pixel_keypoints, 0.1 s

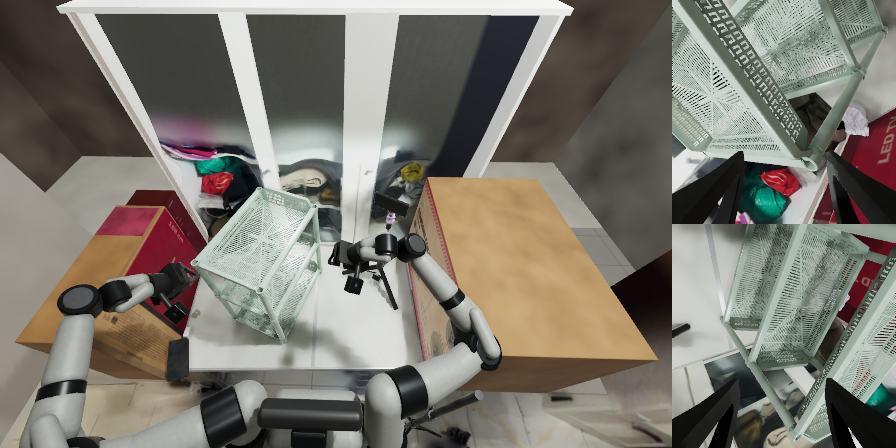R 7 121 842, -53 38 76, -85 -31 -43, 53. L -425 166 796, 27 12 95, -75 65 13, 53. Camera 1306, 0 -64 -77

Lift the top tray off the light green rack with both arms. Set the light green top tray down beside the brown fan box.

R502525524496556516473543524 L327576546351589537369560545
